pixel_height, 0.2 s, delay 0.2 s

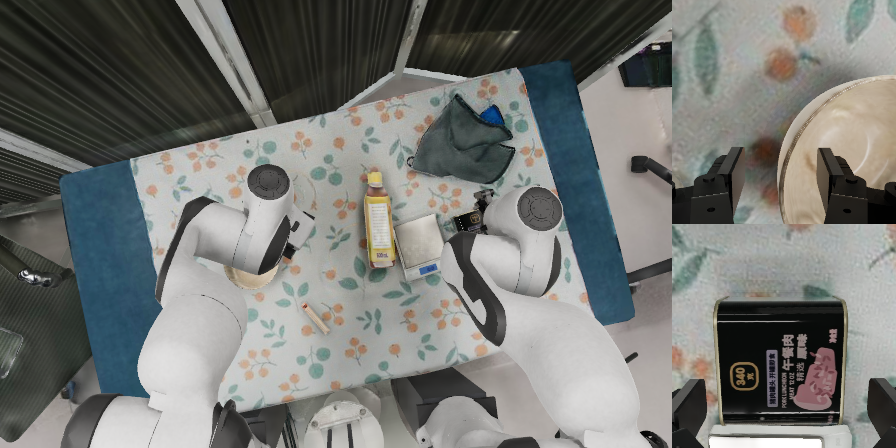R 313 1223 101, 0 100 -1, 30 -1 -95, 85. L -144 1269 79, -11 97 -23, -48 -26 -84, 40. Camera 1321, 0 100 9, 100 0 0

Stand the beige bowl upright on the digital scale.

L266240048501501500460
